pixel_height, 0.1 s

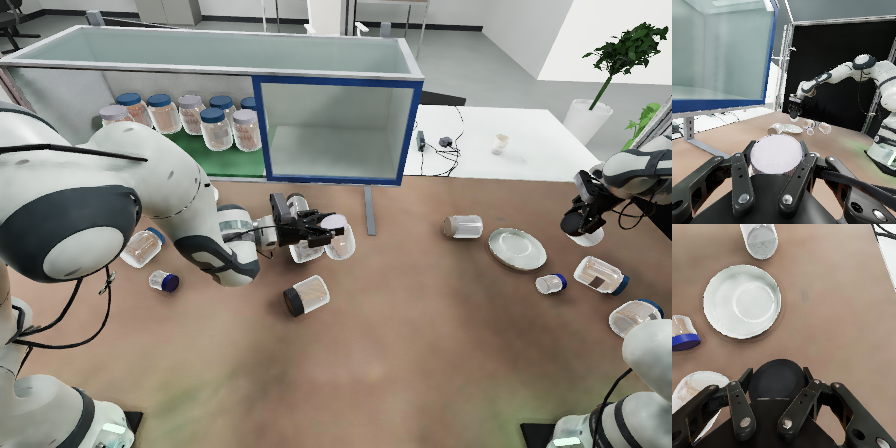R 813 731 755, -19 98 12, 23 -7 97, 81. L 24 613 619, 95 5 30, 30 -18 -94, 72. Camera 822, 2 71 71, 100 -3 0

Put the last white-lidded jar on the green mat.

R565216116508507514481 L325211249495496489490
